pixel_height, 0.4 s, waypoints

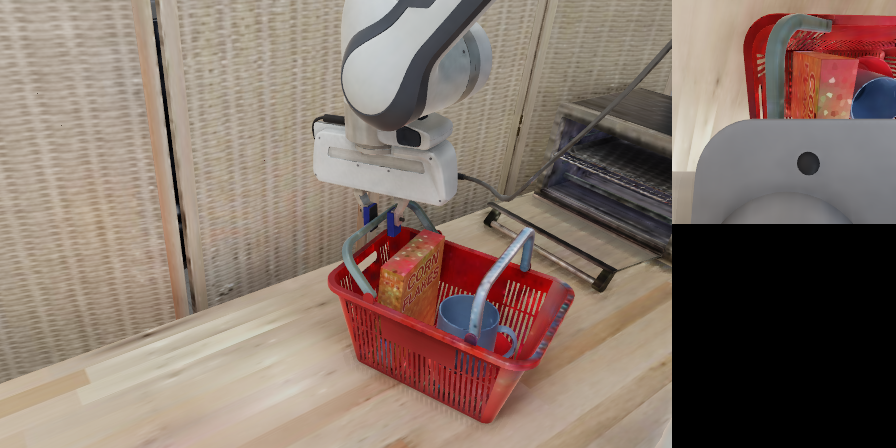R 72 379 676, 8 100 -5, 82 -10 -57, 25. Camera 570, 1 49 87, 100 -2 0

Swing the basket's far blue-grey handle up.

R399219206501500500501
